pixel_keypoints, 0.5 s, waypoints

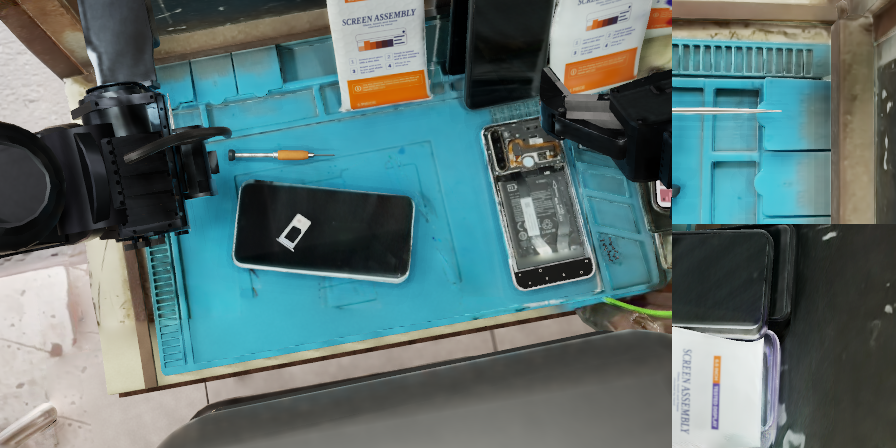R 211 -134 653, -24 -65 72, 96 -29 5, 107. L -139 -44 738, -4 -3 100, 98 -18 3, 4. Camera 761, 0 -17 -99

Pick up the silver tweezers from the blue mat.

L324426520358429516336434517
